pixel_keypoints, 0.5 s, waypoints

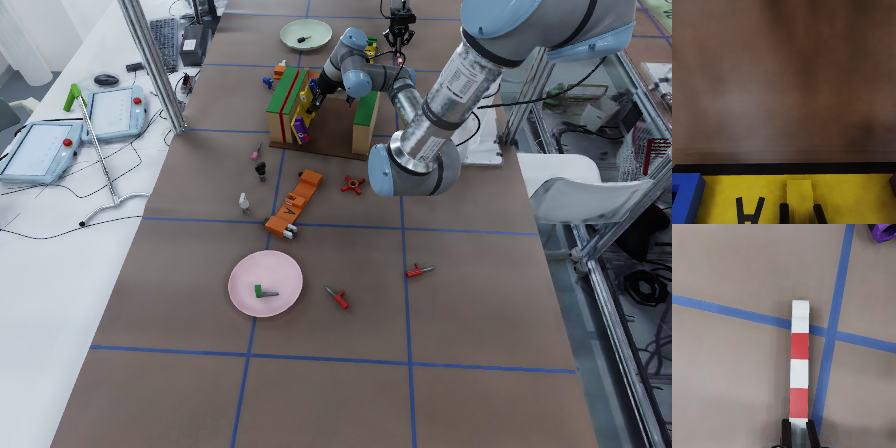R 259 -717 1738, 4 78 63, -99 12 -7, 14. L -86 -399 1435, -46 43 78, -21 80 -56, 21. Camera 1026, 0 -58 -82

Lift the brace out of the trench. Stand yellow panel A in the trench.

R563199500563245500559246500 L489294503473332507474326499
